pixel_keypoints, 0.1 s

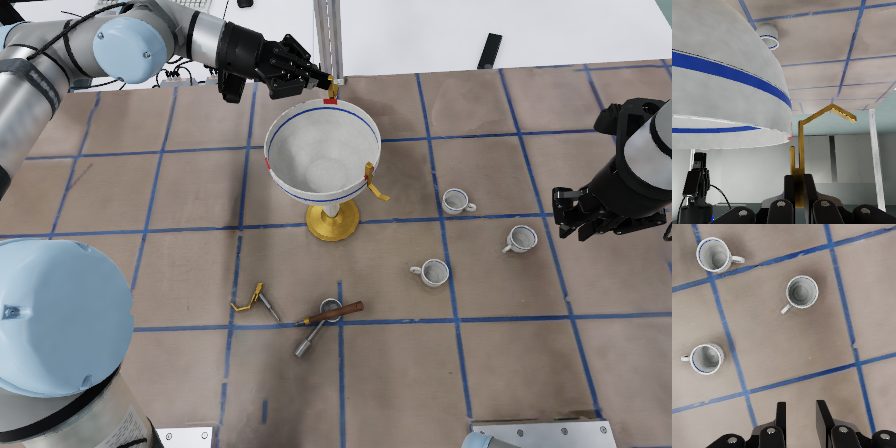R 353 10 549, 6 43 90, 97 18 -15, 24. L -22 -251 652, 94 24 24, 13 -91 40, 10. Camera 814, -5 -42 -91

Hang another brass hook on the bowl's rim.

R790448500723506500751514501 L419259499488283496487296502
